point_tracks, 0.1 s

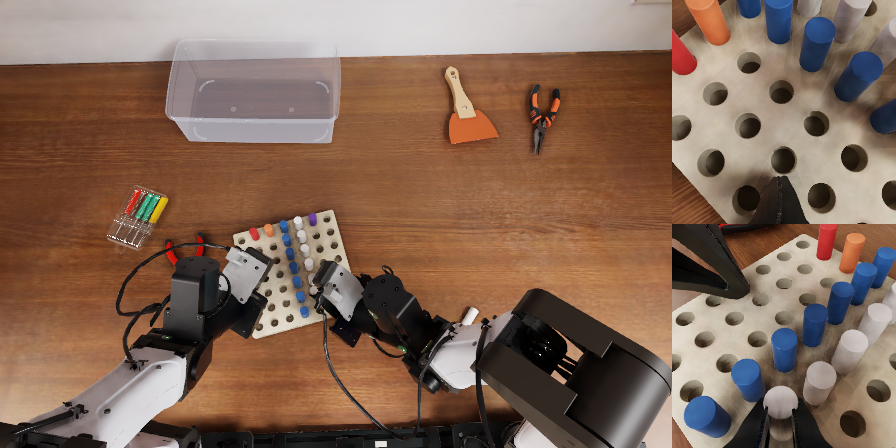R -28 117 762, -74 -20 64, 50 -80 33, 12. L -135 105 779, 34 -23 91, 86 48 -19, 0. Camera 794, 1 -37 -93
0: (376.8, 318.2, 0.685)
1: (314.1, 302.6, 0.757)
2: (323.9, 286.2, 0.767)
10: (215.7, 314.8, 0.670)
11: (261.2, 288.7, 0.777)
12: (251.5, 282.7, 0.781)

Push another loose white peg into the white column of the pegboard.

0: (376.8, 319.7, 0.693)
1: (318.0, 302.2, 0.770)
2: (324.0, 292.0, 0.776)
10: (215.1, 318.7, 0.674)
11: (259.4, 294.3, 0.783)
12: (249.8, 288.4, 0.787)
